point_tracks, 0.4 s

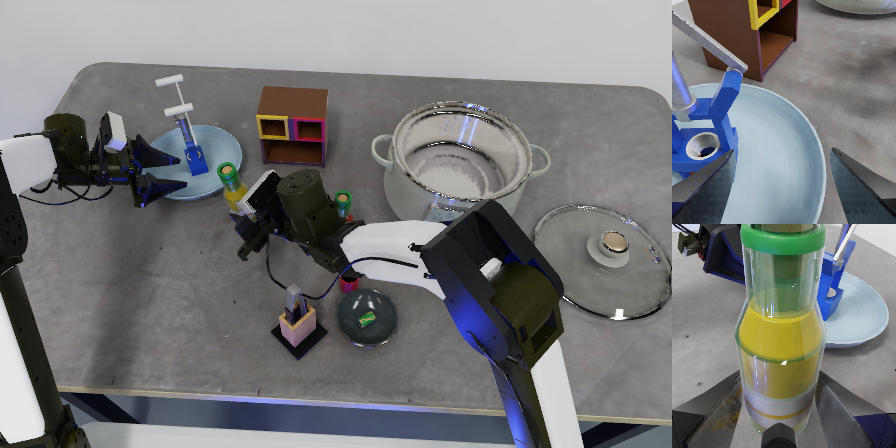R -154 -27 801, -75 -20 63, 55 -73 41, 42. L -288 -93 873, 83 -1 55, 37 75 -54, 55. Camera 726, 1 -58 -81
0: (293.1, 221.6, 0.724)
1: (231.4, 221.0, 0.788)
2: (254.7, 194.3, 0.813)
10: (104.3, 169.4, 0.807)
11: (181.2, 187.7, 0.853)
12: (173.2, 158.7, 0.893)

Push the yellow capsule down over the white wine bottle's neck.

0: (325.8, 218.4, 0.677)
1: (270.1, 204.8, 0.755)
2: (277.0, 194.4, 0.760)
10: (120.7, 184.1, 0.768)
11: (199.1, 204.7, 0.820)
12: (189.6, 173.4, 0.859)
